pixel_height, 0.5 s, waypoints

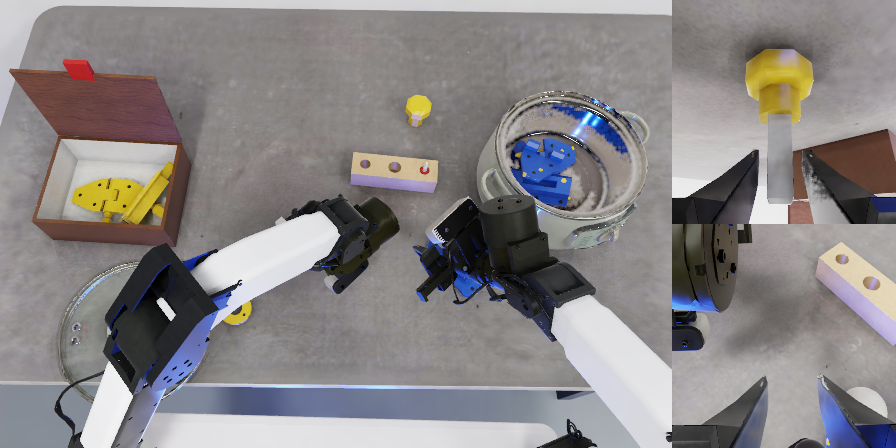R 138 743 305, -47 72 50, 73 0 69, 30. L -79 808 359, -49 71 50, -71 0 -70, 27. Camera 882, 1 91 41, 100 -1 0

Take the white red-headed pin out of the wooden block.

R427243139500500500501 L287228093500499499501
